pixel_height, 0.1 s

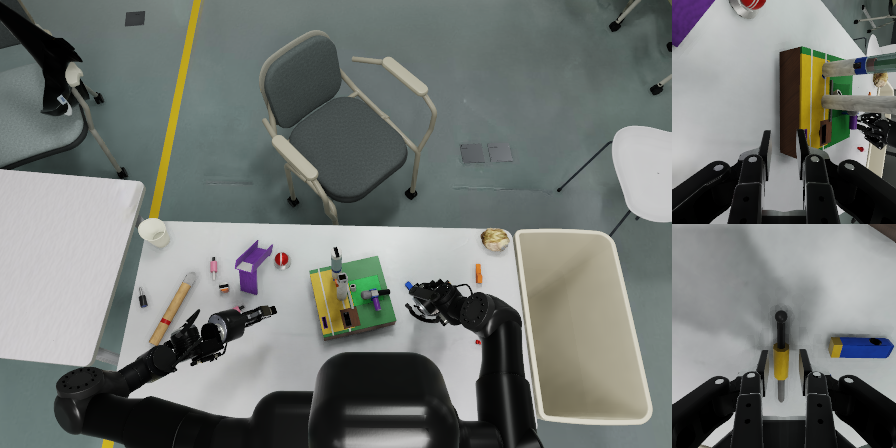R 272 1343 335, 20 97 16, -62 0 78, 30. L -181 1229 292, 61 69 40, 70 -70 16, 24. Camera 1372, 0 91 41, 100 0 0

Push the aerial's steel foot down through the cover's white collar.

R431307022500500500501 L269312143500500500501
